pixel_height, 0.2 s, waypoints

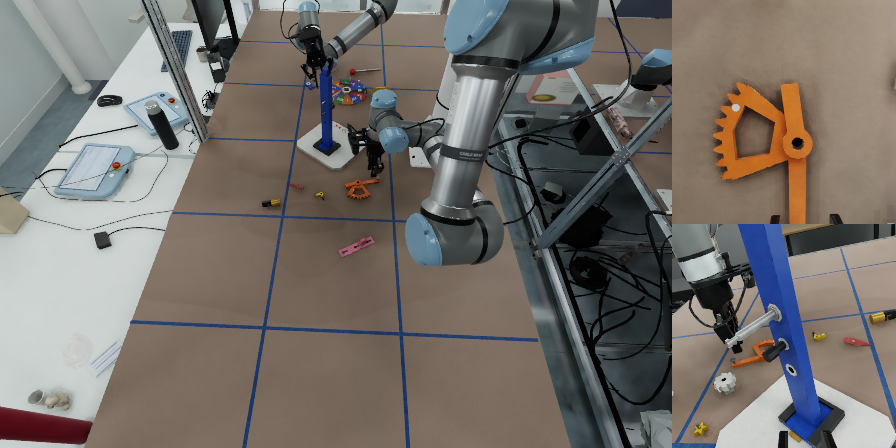R -59 804 1235, 17 52 -84, -97 22 -7, 26. L 137 938 893, -3 100 2, -22 -3 98, 36. Camera 1006, 0 82 57, 100 0 0

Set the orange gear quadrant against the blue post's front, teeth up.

R321083203500500500499 L373172062500502499499
